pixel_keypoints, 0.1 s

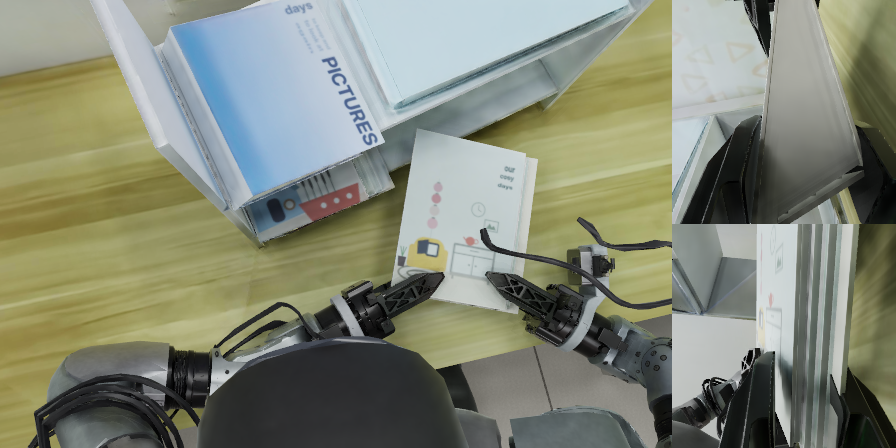R 173 61 629, -87 -49 6, 1 10 99, 20. L 101 60 625, 88 -44 19, -18 8 98, 39. Camera 712, 0 -18 -98

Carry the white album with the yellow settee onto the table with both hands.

R755675498661593514656593482 L499669494593591463599592525
